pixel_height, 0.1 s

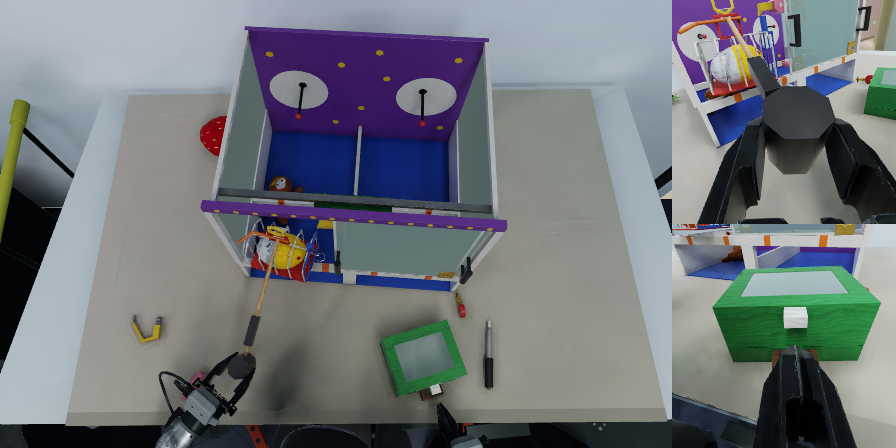R 186 991 33, -27 18 95, 96 1 27, 0. L -182 903 105, 62 0 79, 78 11 -62, 38. Camera 1044, -1 92 39, 100 1 0

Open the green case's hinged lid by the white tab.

R438401051500500500500 L248346146499499501462
